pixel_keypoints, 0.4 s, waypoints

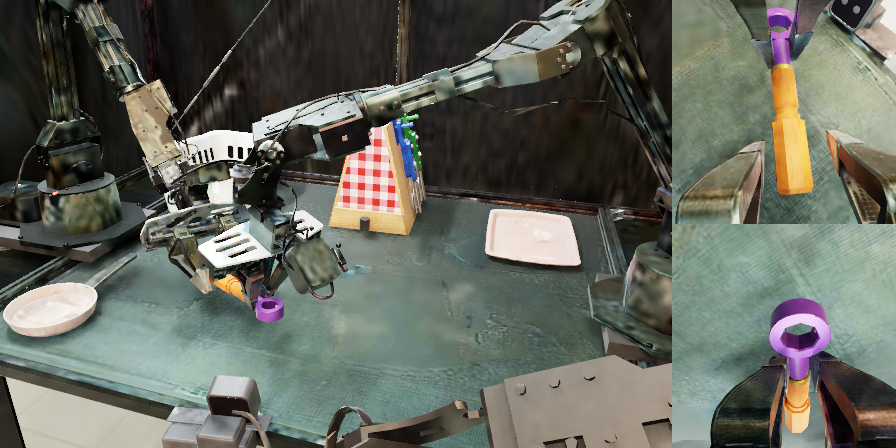R -98 90 697, -12 84 53, -74 28 -61, 13. L -154 73 751, 46 81 -35, -77 17 -62, 41. Camera 432, 0 -92 -40

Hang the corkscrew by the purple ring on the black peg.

R427486500428604494415612506 L334440525343549524387535527
